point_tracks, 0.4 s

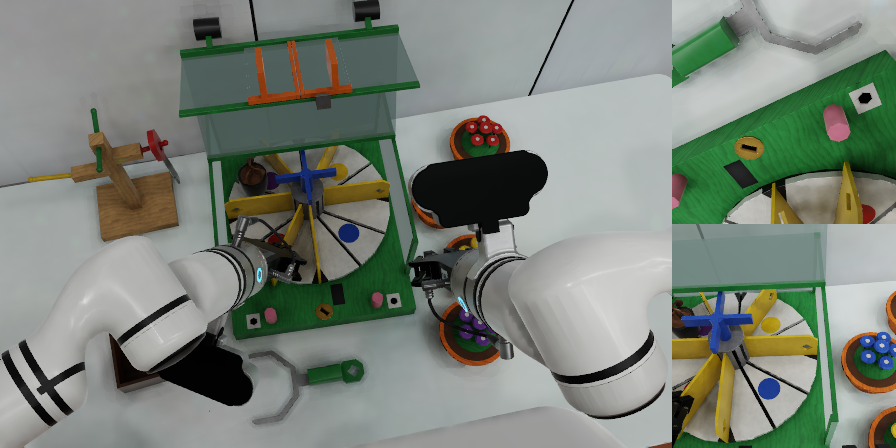R 110 37 671, -9 -8 99, 98 -16 8, 14. L -66 32 766, 20 -9 98, -93 -33 16, 3. Camera 782, 0 -43 -90
0: (476.6, 277.3, 0.552)
1: (425.2, 261.8, 0.670)
2: (457.3, 256.5, 0.672)
10: (247.0, 266.5, 0.649)
11: (271.8, 248.0, 0.768)
12: (289.4, 254.4, 0.764)

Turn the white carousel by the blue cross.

0: (452.3, 267.3, 0.559)
1: (402.1, 249.8, 0.675)
2: (434.1, 243.6, 0.679)
10: (237.5, 257.9, 0.602)
11: (263.5, 238.0, 0.721)
12: (279.6, 245.1, 0.719)
